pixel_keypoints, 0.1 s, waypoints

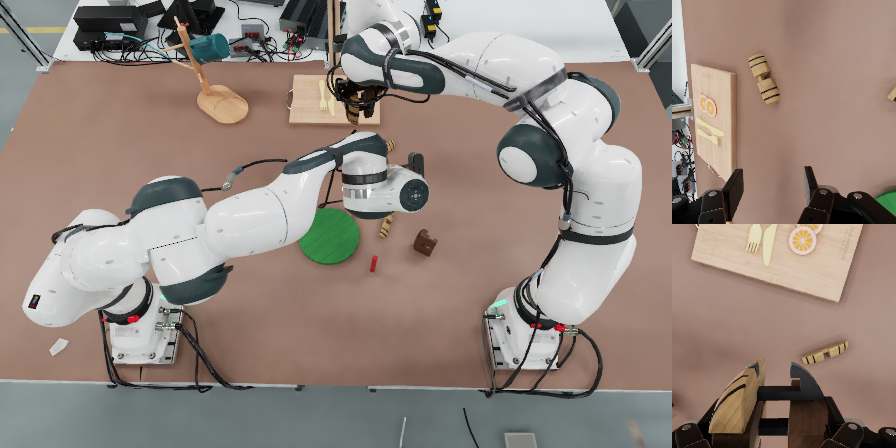R 69 -345 1126, -1 40 92, 96 -24 12, 83. L 105 -151 1140, -16 -26 95, 10 96 28, 55. Camera 1123, -1 -44 -90

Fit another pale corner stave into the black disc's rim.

R527274500514324502535317498 L551432504539448503543406509
